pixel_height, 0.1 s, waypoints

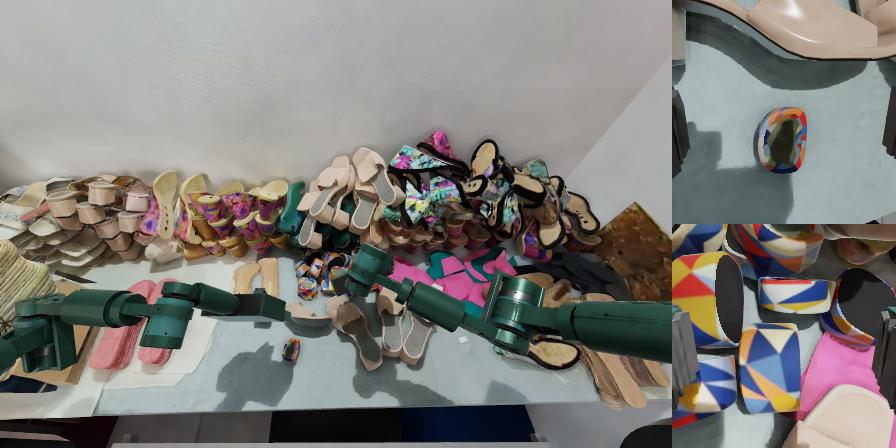R 87 733 430, 15 79 60, 90 -35 24, 64. L -159 688 266, 33 92 21, 94 -31 -12, 71. Base. Camera 836, 0 77 64, 100 0 0

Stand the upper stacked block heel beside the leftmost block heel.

R365269104500500500499 L289300120513521512499 B500500501
